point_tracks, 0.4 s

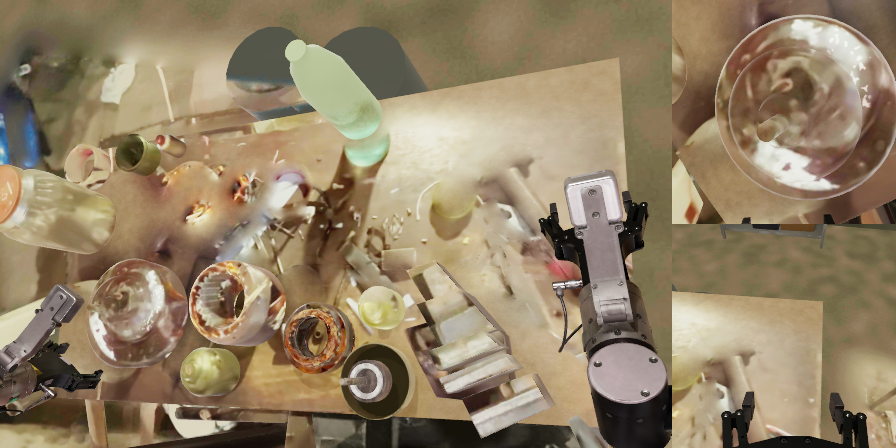R 293 -16 681, 19 -65 74, 91 -16 -37, 71. L -432 232 992, 19 5 98, 82 54 -19, 71. Camera 837, -41 -23 -88
0: (606.1, 285.4, 0.592)
1: (549.2, 216.6, 0.698)
2: (633.9, 203.0, 0.664)
10: (27.5, 377.0, 0.875)
11: (97.8, 378.6, 0.984)
12: (57.9, 346.8, 1.001)

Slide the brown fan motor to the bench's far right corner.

10: (54.7, 378.3, 0.908)
11: (120.5, 375.3, 1.018)
12: (80.3, 345.5, 1.033)
